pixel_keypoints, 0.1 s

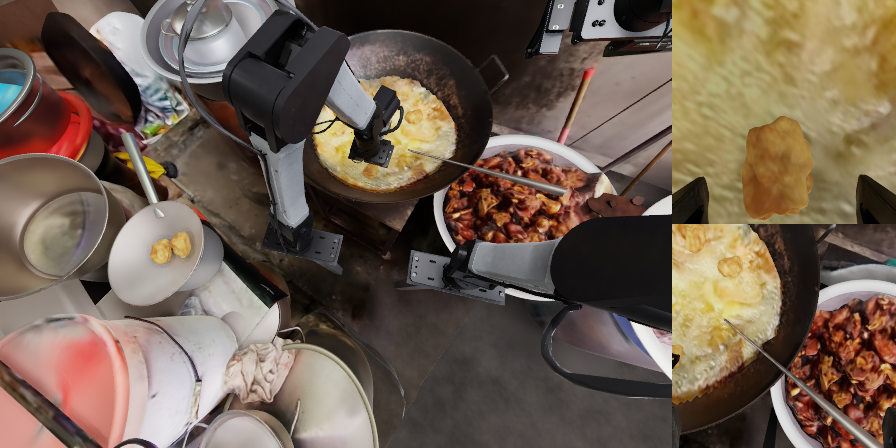R 330 -246 304, 17 -22 96, 98 8 -15, 98. L 115 -204 687, 24 7 97, 92 31 -25, 73. Camera 798, -12 -29 -95

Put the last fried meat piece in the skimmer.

R852132500686240501786235499 L529393550548425535520411544
